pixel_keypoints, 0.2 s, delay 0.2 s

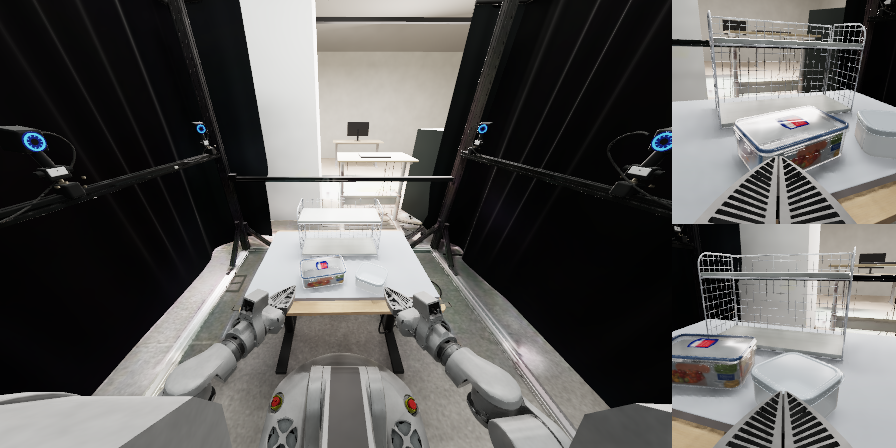R 174 230 644, -32 -22 92, 95 -15 29, 0. L -148 226 648, 35 -22 91, 93 18 -31, 0. Base. Camera 621, 0 -87 -49

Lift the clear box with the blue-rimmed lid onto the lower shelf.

R574635500 L434631500 B518502500
